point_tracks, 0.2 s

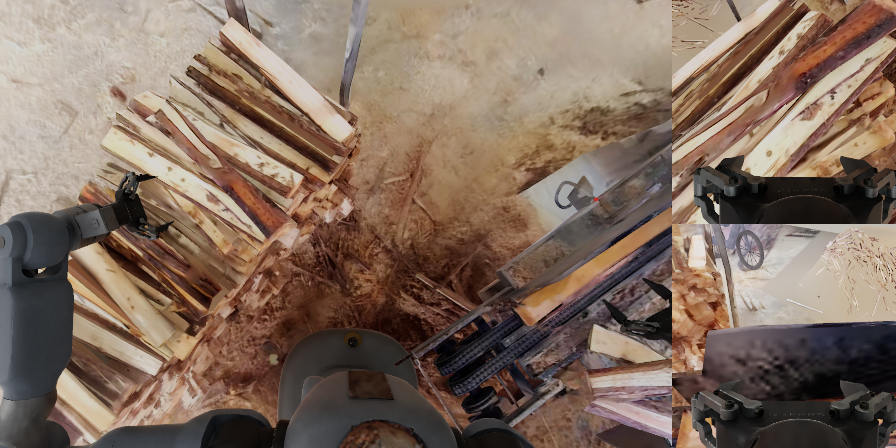R 639 145 896, -35 -59 72, 90 -44 8, 103. L -389 -57 920, 34 -28 89, 26 94 20, 103. Camera 1937, 0 -23 -97
0: (674.1, 331.2, 0.809)
1: (599.0, 301.3, 0.891)
2: (645.4, 276.5, 0.901)
10: (123.3, 212.8, 0.813)
11: (175.4, 224.5, 0.932)
12: (156.7, 173.1, 0.908)

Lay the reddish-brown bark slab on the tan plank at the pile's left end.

10: (135.3, 196.7, 0.809)
11: (180.5, 214.3, 0.933)
12: (169.9, 161.1, 0.908)
